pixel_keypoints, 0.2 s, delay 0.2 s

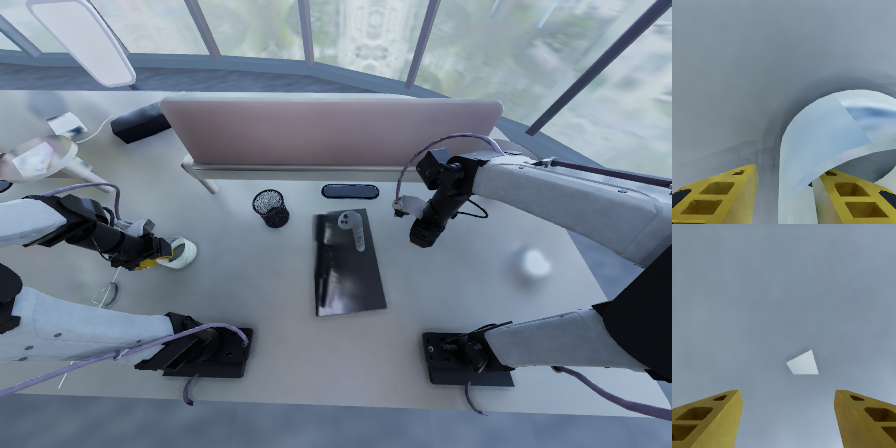R 242 22 533, 3 48 88, 54 -75 39, 53. L -513 101 549, 2 45 89, 88 -44 20, 31. Camera 560, 0 -45 -89

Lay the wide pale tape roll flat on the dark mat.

R612480503589531500593494510 L283529500337544502315558498
